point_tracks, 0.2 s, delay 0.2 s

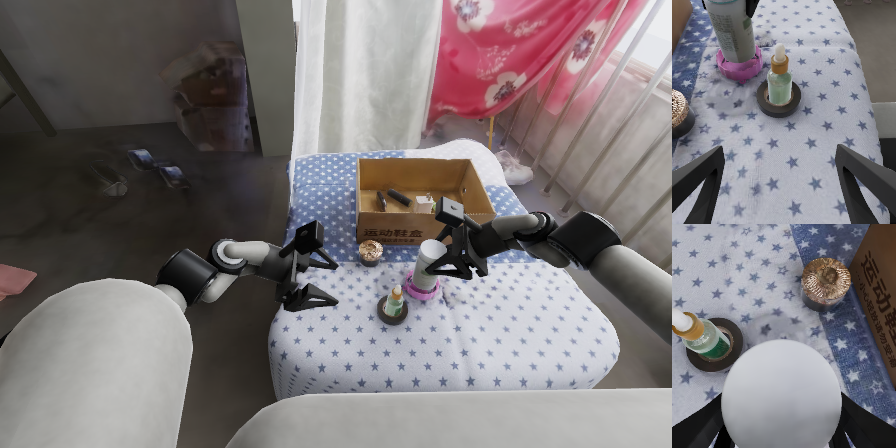R 186 69 639, -69 38 61, 23 -69 69, 49. L -8 105 594, 86 36 36, 0 71 -70, 74. Base. Camera 597, 1 -70 -71
0: (493.7, 237.3, 0.565)
1: (431.9, 273.8, 0.615)
2: (433.0, 246.6, 0.662)
10: (268.9, 261.6, 0.550)
11: (331.2, 306.2, 0.561)
12: (331.9, 262.1, 0.626)
base: (0.000, 0.000, 0.000)

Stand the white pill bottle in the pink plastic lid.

0: (490.7, 238.4, 0.569)
1: (429.6, 273.0, 0.621)
2: (430.7, 248.7, 0.663)
10: (269.0, 261.6, 0.551)
11: (331.3, 306.6, 0.560)
12: (332.0, 262.0, 0.627)
